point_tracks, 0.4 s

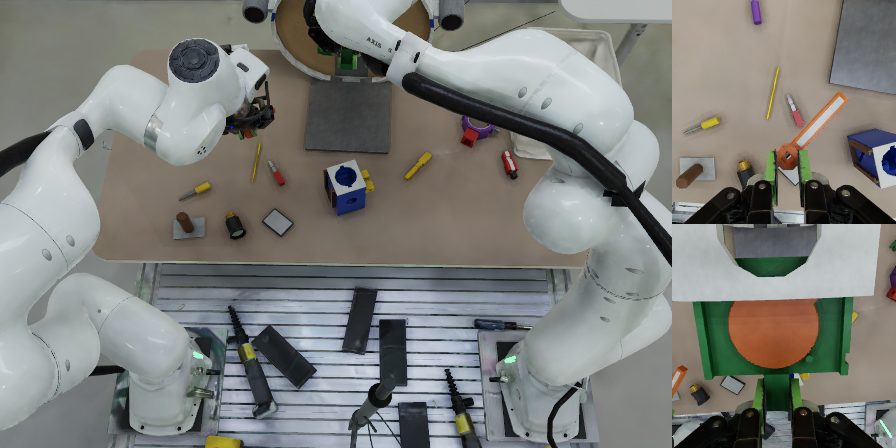R 20 -307 1046, 2 34 94, 100 5 -4, 20. L -174 -184 1109, 5 11 99, 99 -14 -3, 20. Camera 1165, -1 -42 -91
0: (346.6, 13.4, 0.933)
1: (335.9, 57.5, 1.047)
2: (357.8, 58.4, 1.045)
10: (232.7, 111.5, 0.990)
11: (256.8, 128.7, 1.108)
12: (237.0, 131.7, 1.110)

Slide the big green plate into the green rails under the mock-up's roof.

0: (347.0, 7.6, 0.938)
1: (341.9, 52.3, 1.052)
2: (352.7, 52.7, 1.051)
10: (232.7, 111.5, 0.990)
11: (251.9, 129.5, 1.109)
12: (241.8, 131.0, 1.109)
